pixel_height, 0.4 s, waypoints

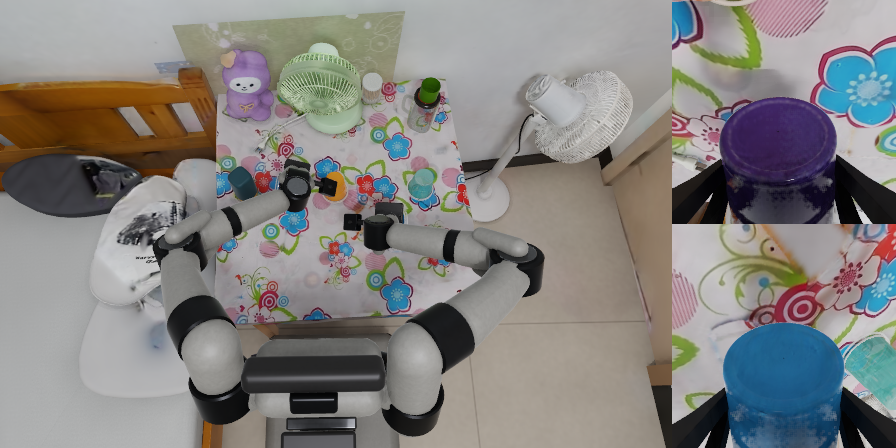R 132 1138 412, 21 93 29, 6 -31 95, 63. L -134 1153 529, -19 96 20, -18 16 -97, 62. Camera 1237, -1 94 34, 100 1 0

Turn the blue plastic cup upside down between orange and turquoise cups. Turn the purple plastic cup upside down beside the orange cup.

R390227098499499501498 L292189082499500500498
